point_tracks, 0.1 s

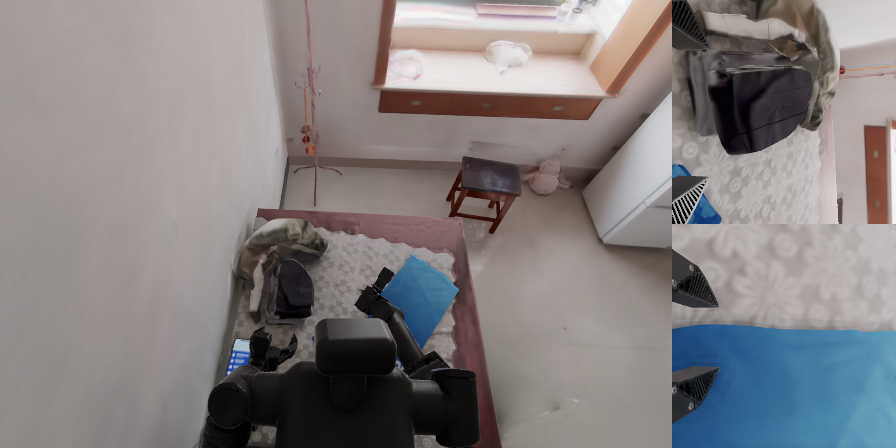R 174 317 1510, 25 24 94, 78 52 -34, 55. L -194 370 1267, 18 -36 92, 98 18 -12, 103. Camera 1466, 1 -56 -83
0: (373.5, 299.2, 1.397)
1: (370.5, 295.2, 1.522)
2: (385.4, 305.9, 1.497)
10: (268.3, 353.8, 1.157)
11: (297.3, 334.1, 1.260)
12: (263.4, 326.5, 1.275)

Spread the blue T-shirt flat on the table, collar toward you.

0: (373.6, 299.9, 1.403)
1: (370.7, 295.8, 1.529)
2: (385.4, 306.2, 1.504)
